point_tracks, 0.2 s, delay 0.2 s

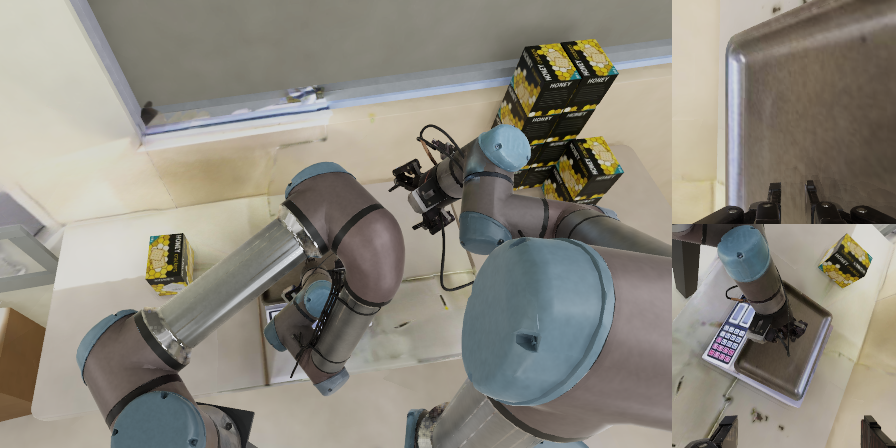R 145 -35 969, -38 27 89, -53 -85 3, 88. L -74 114 1321, -14 -19 97, 14 97 21, 20. Camera 1322, 0 -52 -85
0: (436.7, 188.6, 0.863)
1: (417.8, 229.0, 0.967)
2: (390.7, 186.0, 0.970)
10: (314.3, 276.0, 1.205)
11: (311.3, 270.0, 1.325)
12: (309.2, 256.9, 1.317)

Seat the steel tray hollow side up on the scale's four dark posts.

0: (436.7, 188.5, 0.863)
1: (417.7, 229.0, 0.967)
2: (390.7, 186.0, 0.970)
10: (313.3, 275.9, 1.210)
11: (310.8, 269.9, 1.331)
12: (308.8, 256.8, 1.323)
